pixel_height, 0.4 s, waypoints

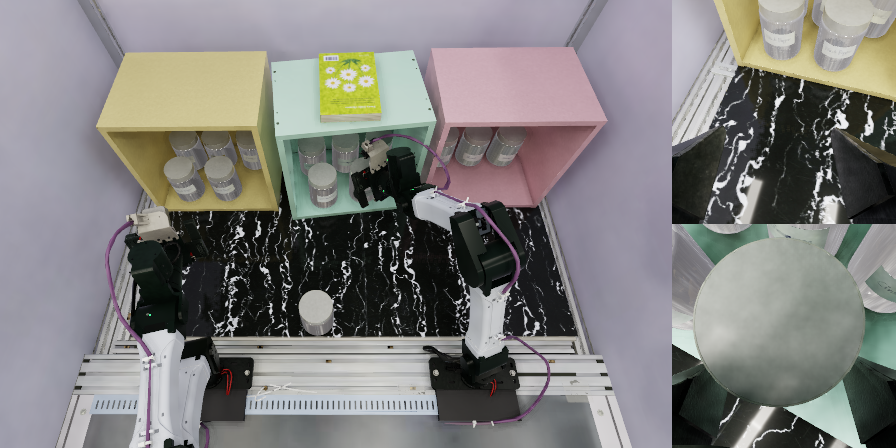R 82 901 634, -50 55 67, 81 1 59, 86. L -371 781 410, -24 27 93, 97 1 25, 86. Camera 974, -1 87 49, 100 1 0

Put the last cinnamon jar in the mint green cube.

R404221116501537493501 L176237192500500500501
